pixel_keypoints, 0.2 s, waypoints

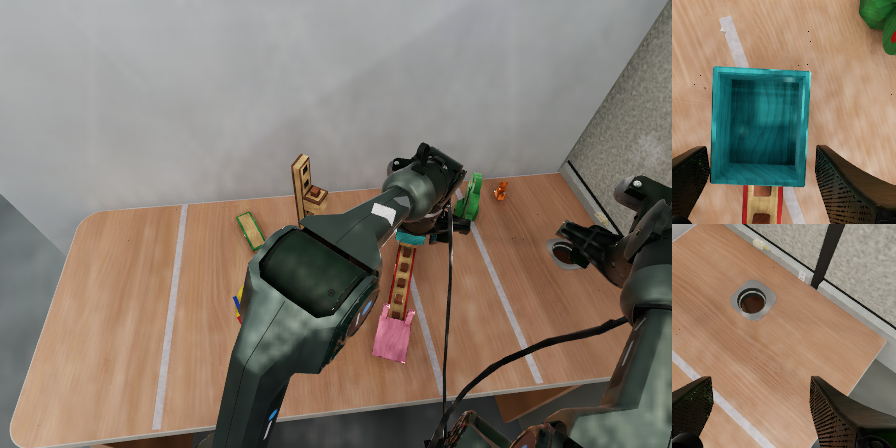R 375 61 526, 36 19 91, 74 54 -40, 61. L 137 17 703, 5 38 93, 98 16 -11, 68. Camera 657, 0 -60 -80

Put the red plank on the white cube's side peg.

R807553501747544499804593502 L585472499600519499549507500
